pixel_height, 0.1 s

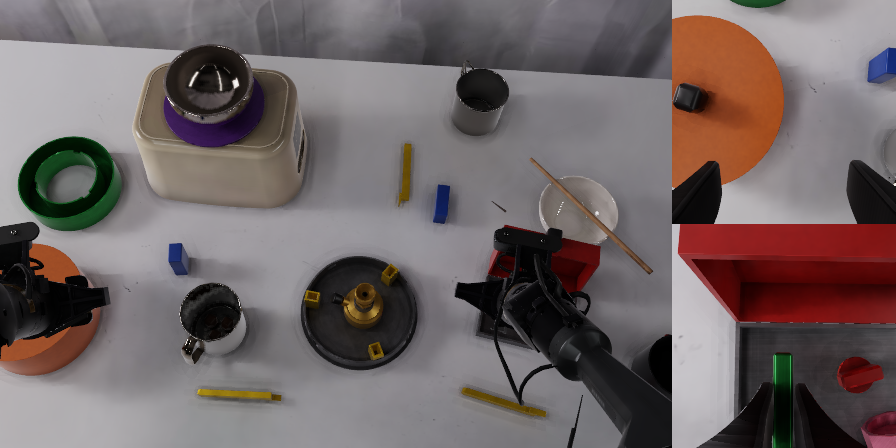R 242 926 329, 10 92 37, 97 -1 -25, 11. L -337 794 280, -7 92 40, 99 0 17, 67. Camera 981, 0 90 44, 100 0 0

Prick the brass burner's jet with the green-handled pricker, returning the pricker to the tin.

R511299062501500500490 L052303187500500500501
